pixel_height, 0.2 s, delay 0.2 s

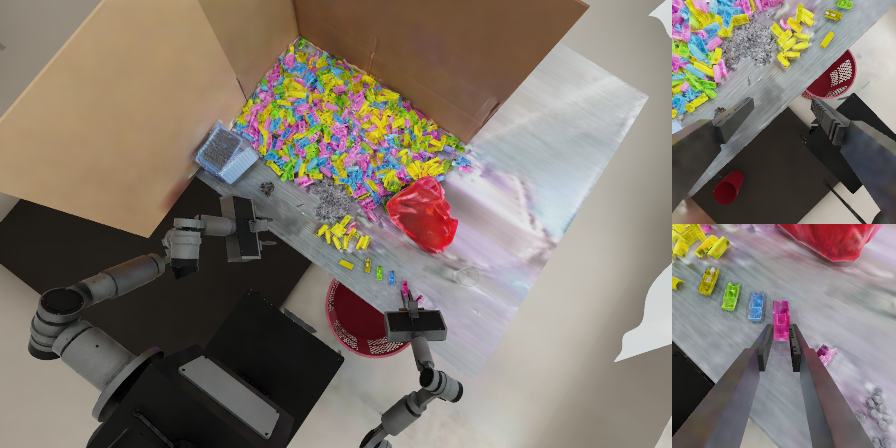R 216 1194 -31, -2 78 63, 100 1 3, 17. L -184 1052 146, 40 91 7, 17 0 -98, 60. Camera 1232, 0 99 16, 100 0 0

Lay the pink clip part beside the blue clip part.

R403294016500505500485 L271231180500500500501
